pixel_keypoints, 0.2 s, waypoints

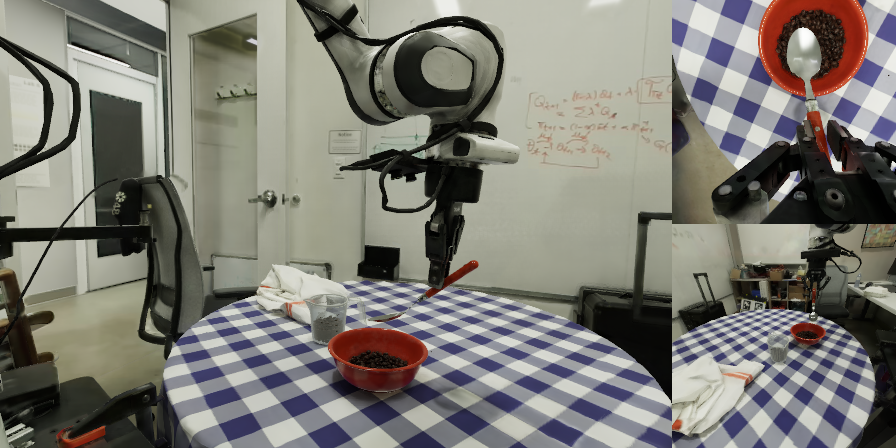R 149 79 524, -12 98 13, 51 -5 86, 15. Camera 306, 1 -100 -9

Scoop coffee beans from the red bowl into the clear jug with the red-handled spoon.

R586456543585577539590575512
